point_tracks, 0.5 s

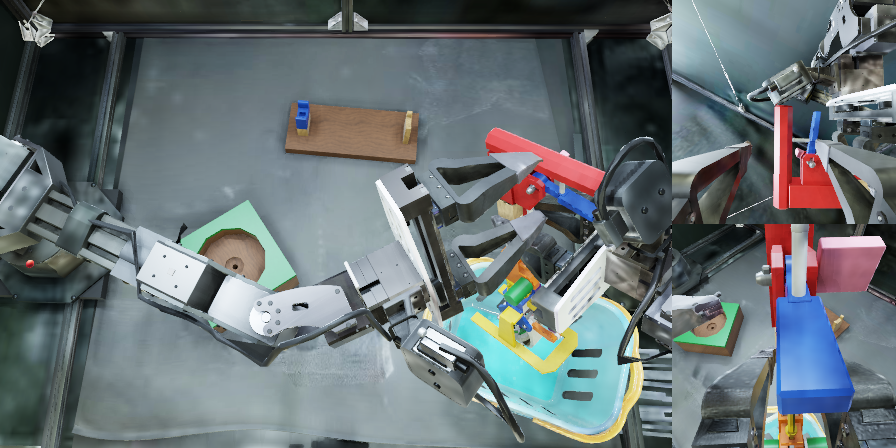R 172 -10 528, -62 -44 65, 72 -65 25, 19. L 149 -22 415, 90 -43 -1, 31 64 71, 57. Camera 862, -2 -32 -95
0: (630.0, 275.1, 0.451)
1: (498.1, 226.1, 0.523)
2: (523.3, 200.9, 0.533)
10: (388.9, 261.8, 0.416)
11: (531.9, 226.5, 0.443)
12: (526.5, 159.2, 0.388)

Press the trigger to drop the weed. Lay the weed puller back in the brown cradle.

0: (629.9, 275.2, 0.451)
1: (504.2, 220.2, 0.526)
2: (517.2, 207.1, 0.531)
10: (393.6, 258.2, 0.415)
11: (537.5, 221.6, 0.440)
12: (530.8, 152.8, 0.385)
